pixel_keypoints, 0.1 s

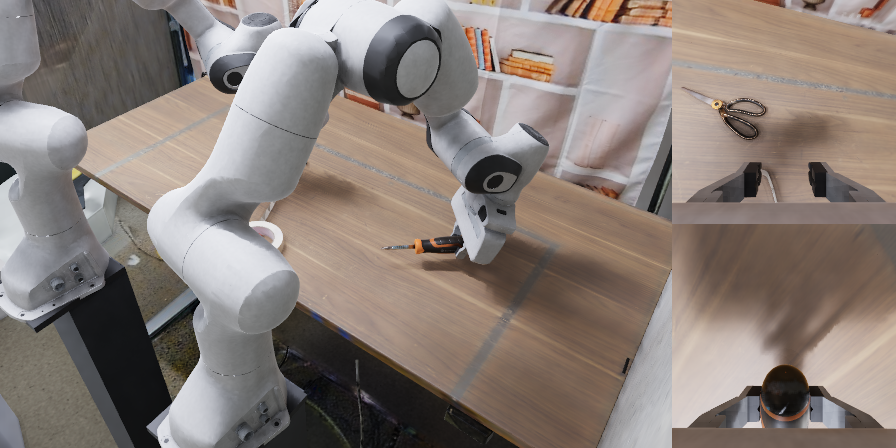R 259 44 1158, -36 73 58, 5 63 -78, 36. L -99 -219 1293, 19 67 72, 85 25 -46, 42. Camera 845, 1 -75 -66

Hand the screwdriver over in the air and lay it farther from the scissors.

R651478513619528510623550519 L444296529467360532441358524
